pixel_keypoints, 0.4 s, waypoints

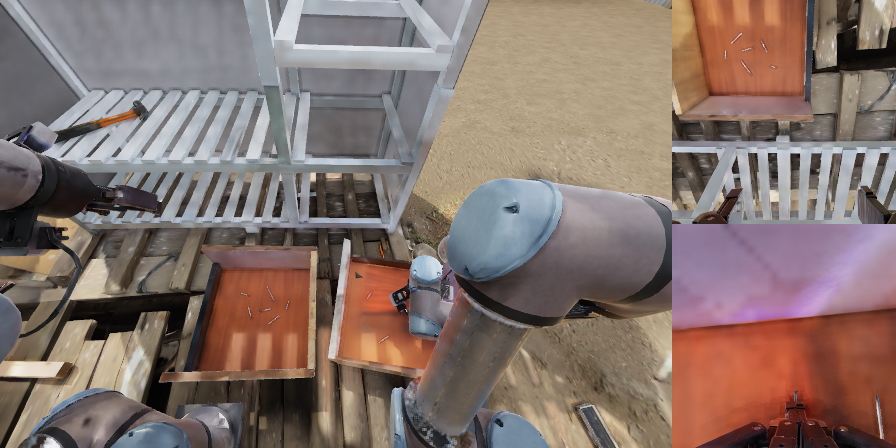R 295 285 859, 20 55 81, -25 83 -50, 1. L -375 -28 441, -2 14 99, -100 1 -3, 87. Camera 897, 1 -59 -81

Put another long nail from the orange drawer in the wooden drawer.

R587601455584615457584619463 L228451500269478500330477500
